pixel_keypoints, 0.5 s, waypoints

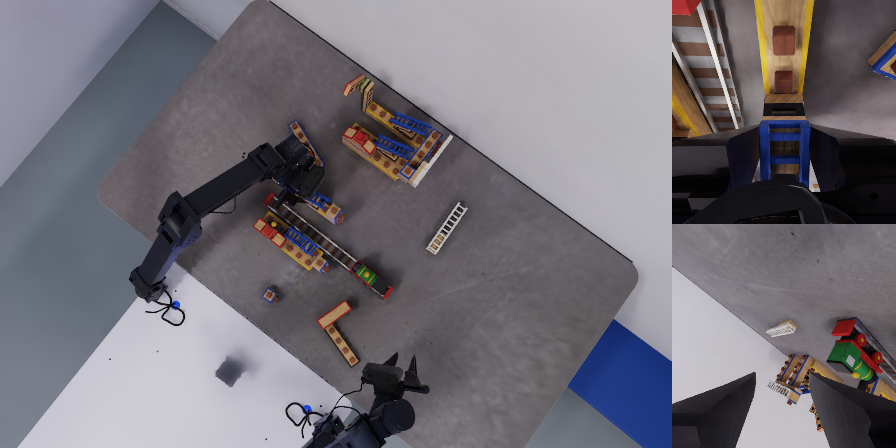R 166 325 1310, 40 -64 66, -85 0 52, 44. L -79 -79 1490, 42 39 82, 58 -81 9, 31. Camera 1526, -1 -13 -99

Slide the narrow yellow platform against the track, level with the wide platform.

R551763500580703500556698500 L463444496486470495481479497
